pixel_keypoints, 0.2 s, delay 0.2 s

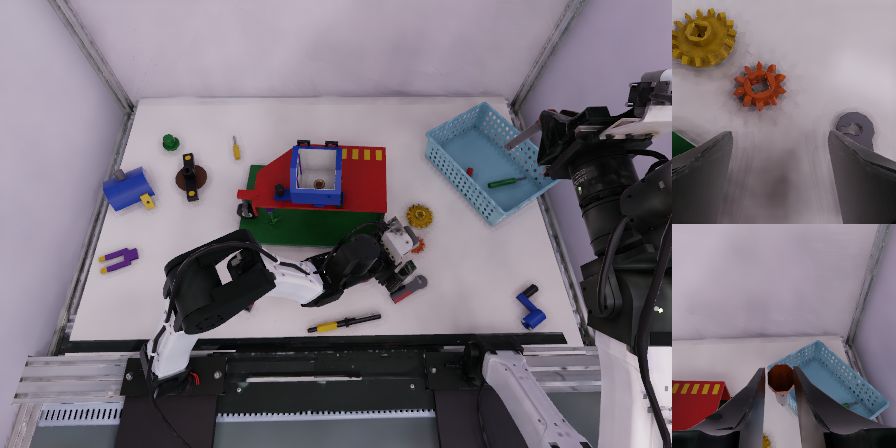R 290 -139 488, -2 -92 39, 100 -1 1, 20. L 149 75 861, 81 -25 53, 49 78 -39, 68. Camera 837, 1 -47 -88

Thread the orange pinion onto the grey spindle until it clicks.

R748464500715341500730340500 L525564510579560502554511505
